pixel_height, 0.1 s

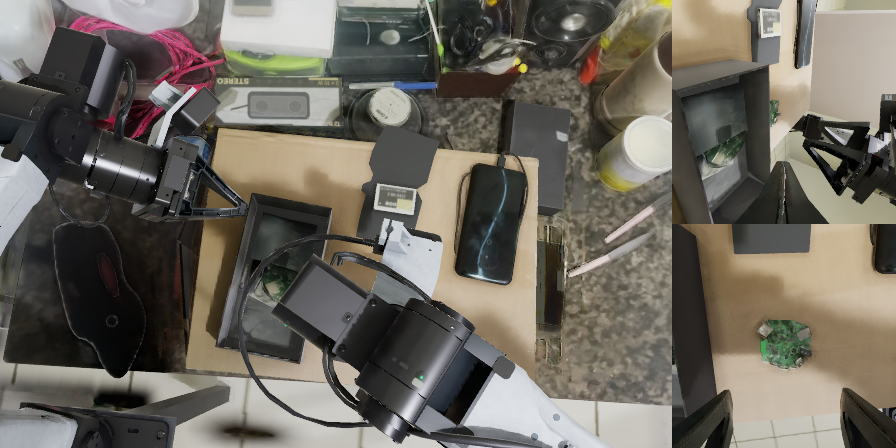R 57 619 37, 3 97 23, 98 2 -21, 63. L -100 587 152, 84 51 -18, 50 -86 -10, 0. Camera 1019, 1 98 22, 100 -1 0

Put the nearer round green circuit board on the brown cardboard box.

done
